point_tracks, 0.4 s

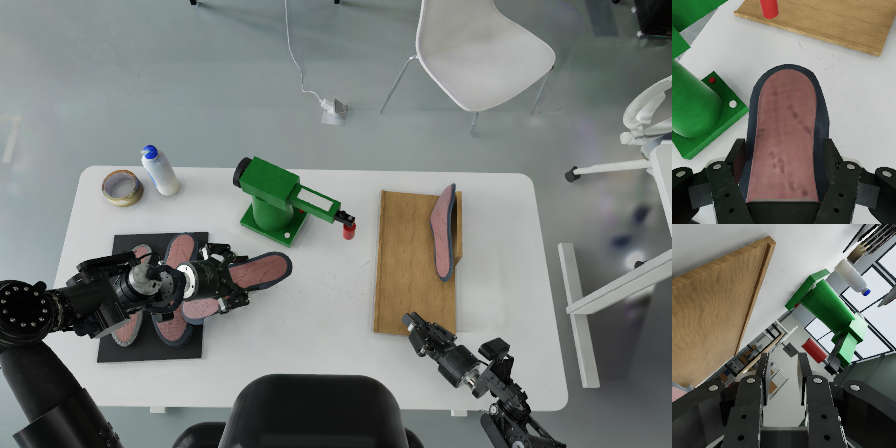R 164 207 1093, -61 -58 54, -65 -3 -76, 25. L -182 106 1058, 58 0 82, 37 89 -26, 68. Camera 1179, 2 -40 -92
0: (452.0, 359.2, 1.028)
1: (416.8, 318.1, 1.110)
2: (405.8, 320.5, 1.076)
10: (204.3, 279.6, 0.960)
11: (256.3, 294.2, 1.046)
12: (242.7, 255.6, 1.069)

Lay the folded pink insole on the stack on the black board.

0: (461.0, 353.1, 1.049)
1: (433.2, 309.4, 1.135)
2: (419.8, 311.4, 1.105)
10: (184.0, 280.2, 0.970)
11: (234.5, 281.4, 1.067)
12: (214.8, 256.2, 1.085)
